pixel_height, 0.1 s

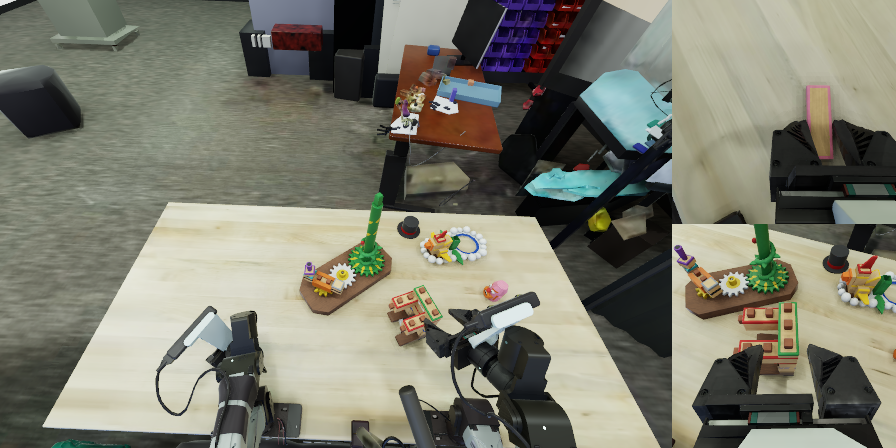R 271 672 257, -30 50 81, 94 -1 35, 58. L -306 842 240, -61 70 36, 51 0 86, 31. Camera 865, 2 78 63, 100 -2 0

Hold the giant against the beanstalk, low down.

R441308191505506500501 L223344022499499499469
